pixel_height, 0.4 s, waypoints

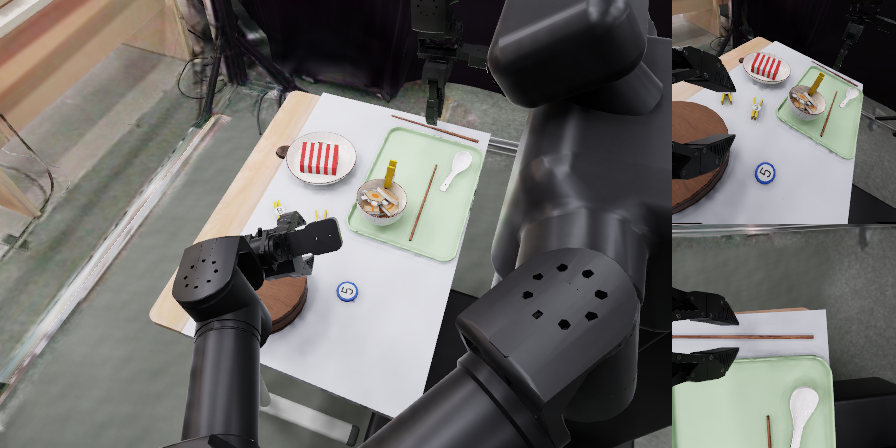R 265 869 966, 11 99 -5, -41 0 -91, 31. L -64 737 479, 18 75 63, 22 60 -77, 58. Camera 909, 0 82 58, 100 0 0

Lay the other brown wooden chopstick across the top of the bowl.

R433125011499500499495 L303242172500500500501
